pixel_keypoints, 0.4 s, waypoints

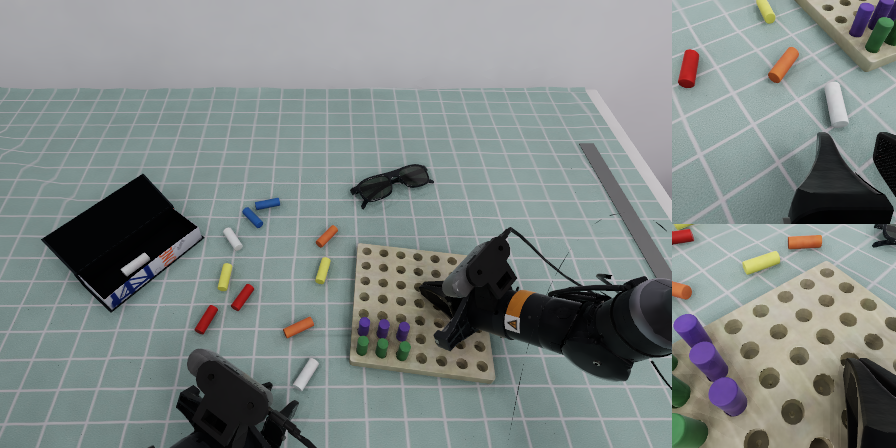R 131 93 608, -62 -10 78, 69 -55 47, 0. L -69 204 500, 43 -10 90, 84 42 -36, 30. Camera 554, 2 -63 -78

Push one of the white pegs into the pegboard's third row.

R674635501590611503598597503 L368854494462782490424742495
